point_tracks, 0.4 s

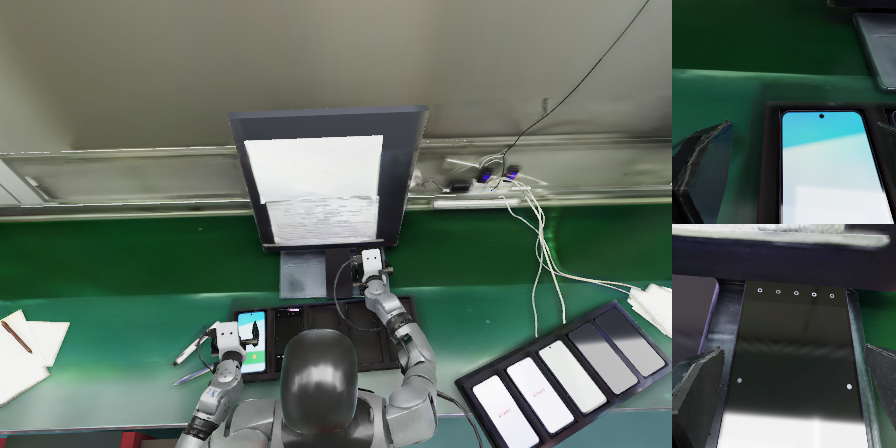R 99 116 1191, -4 -40 91, 99 -13 -2, 79. L -250 260 1046, -7 -52 85, 100 -8 4, 79. Camera 1086, -2 -56 -83
0: (375.1, 286.0, 1.081)
1: (353.0, 265.9, 1.191)
2: (386.8, 261.5, 1.190)
10: (231.4, 363.6, 0.944)
11: (257.6, 323.9, 1.048)
12: (218.6, 327.4, 1.045)

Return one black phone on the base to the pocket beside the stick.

0: (376.1, 286.4, 1.084)
1: (353.8, 266.4, 1.194)
2: (387.7, 262.0, 1.193)
10: (231.3, 363.6, 0.944)
11: (257.7, 323.9, 1.048)
12: (218.5, 327.3, 1.045)
